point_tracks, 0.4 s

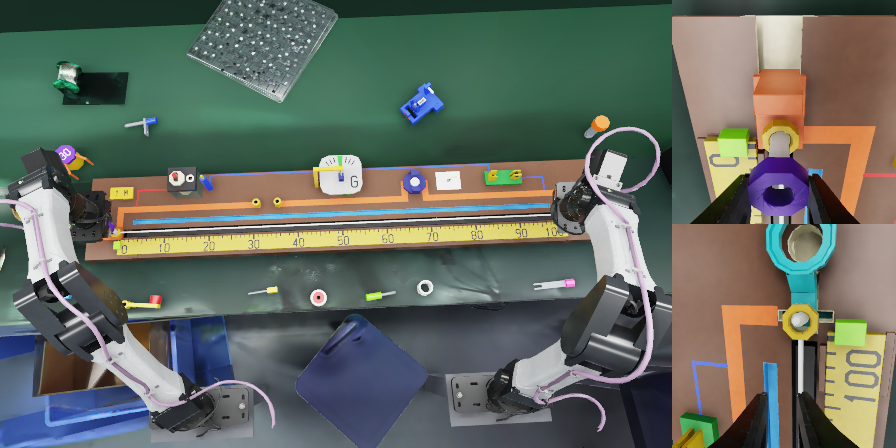R 489 -33 1042, 19 0 98, 3 100 -1, 14. L -493 6 1036, 1 26 97, -4 -97 26, 25. Camera 1084, 0 -27 -96
0: (579.9, 206.7, 0.924)
1: (562.6, 200.8, 1.042)
2: (563.2, 216.4, 1.041)
10: (77.2, 211.1, 0.920)
11: (107.4, 216.9, 1.042)
12: (105.6, 237.3, 1.030)

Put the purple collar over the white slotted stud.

0: (580.0, 206.6, 0.924)
1: (562.7, 200.7, 1.042)
2: (563.2, 216.4, 1.041)
10: (79.0, 212.3, 0.928)
11: (108.3, 223.9, 1.046)
12: (107.5, 232.8, 1.041)
